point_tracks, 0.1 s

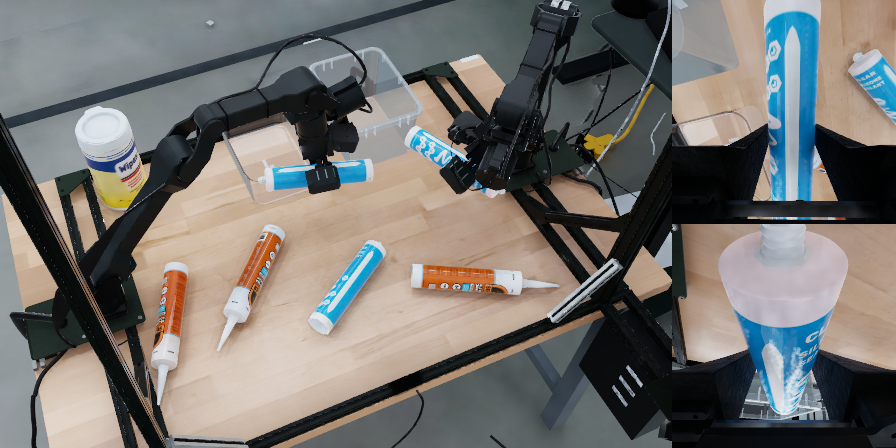R 254 -115 1457, -36 25 90, -67 60 -44, 46. L -33 -100 1462, 10 57 82, 19 80 -57, 47. Camera 1225, 0 -61 -79
0: (494.1, 146.8, 1.349)
1: (470.6, 157.9, 1.471)
2: (451.2, 176.5, 1.443)
10: (312.4, 135.6, 1.364)
11: (322.6, 187.5, 1.443)
12: (316.8, 162.7, 1.481)

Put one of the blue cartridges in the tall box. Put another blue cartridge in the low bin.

0: (486.1, 129.4, 1.336)
1: (462.1, 144.4, 1.456)
2: (446.2, 158.4, 1.434)
10: (301.6, 125.3, 1.362)
11: (308.8, 175.0, 1.446)
12: (307.2, 155.3, 1.475)
